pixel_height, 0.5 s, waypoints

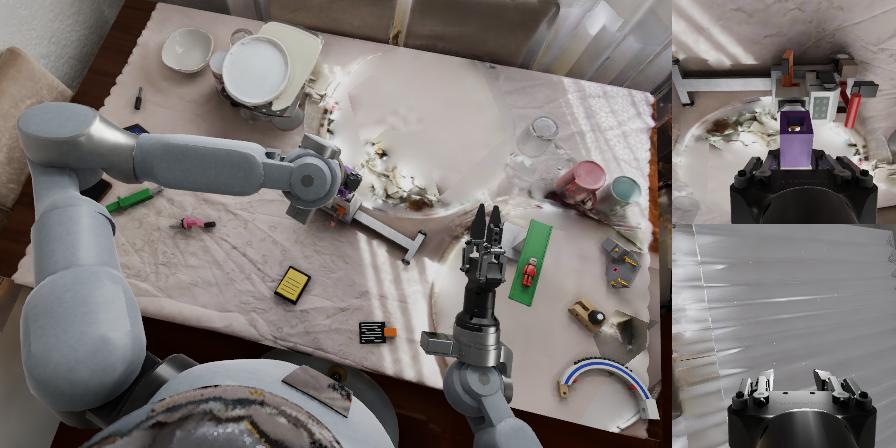R 244 650 261, 6 -44 90, 9 -89 -44, 49. L 30 852 427, 26 87 42, -85 -1 53, 34. Camera 1011, 0 94 35, 100 0 0

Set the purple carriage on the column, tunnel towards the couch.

R487211360500500500499 L350178147500500500466
